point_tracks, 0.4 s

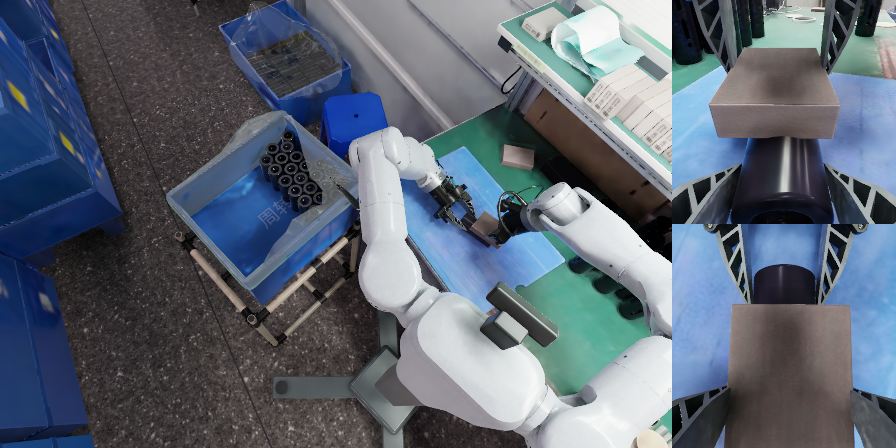R 455 16 1085, -24 21 95, 68 -67 32, 62. L 402 -3 1141, 68 72 10, -67 67 -32, 51. Camera 1055, 0 -44 -90
0: (522.6, 220.8, 0.971)
1: (485.3, 239.2, 1.072)
2: (500.5, 220.3, 1.098)
10: (442.2, 194.1, 1.129)
11: (461.5, 230.8, 1.130)
12: (474.4, 215.2, 1.152)

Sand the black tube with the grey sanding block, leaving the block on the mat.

0: (512.4, 215.0, 0.980)
1: (480.1, 229.2, 1.087)
2: (487.8, 219.8, 1.100)
10: (442.3, 194.0, 1.129)
11: (465.2, 226.2, 1.136)
12: (470.8, 219.4, 1.146)
